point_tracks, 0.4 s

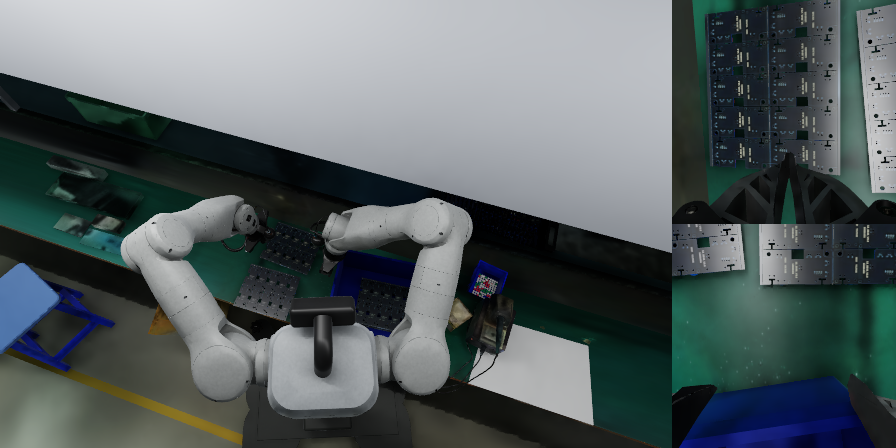R -22 129 1263, -15 43 89, 37 -81 45, 82. L -235 52 1299, 23 31 92, -36 91 -22, 5. Camera 1321, 1 -48 -88
0: (334.8, 248.7, 1.157)
1: (323.8, 274.6, 1.240)
2: (335.2, 249.0, 1.287)
10: (254.4, 228.5, 1.189)
11: (267.7, 241.9, 1.297)
12: (270.5, 235.5, 1.302)

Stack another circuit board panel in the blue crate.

0: (331.8, 246.2, 1.181)
1: (321.3, 271.8, 1.265)
2: (332.4, 246.7, 1.311)
10: (253.2, 227.2, 1.212)
11: (266.2, 240.1, 1.321)
12: (268.8, 234.1, 1.326)
